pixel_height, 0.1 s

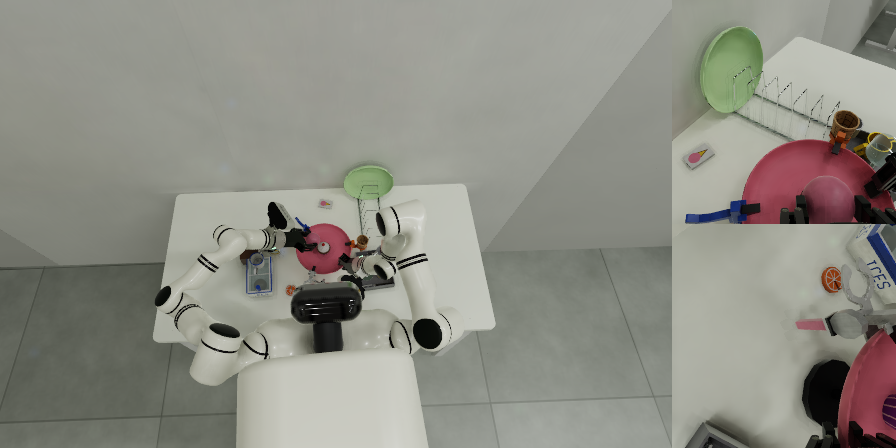R 10 1322 526, -38 86 34, -63 -51 58, 15. L -103 1217 574, 60 73 33, 54 -6 -84, 44. Camera 1438, -1 89 46, 100 1 0

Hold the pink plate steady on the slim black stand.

R344266116500500500498 L324238233506513496456
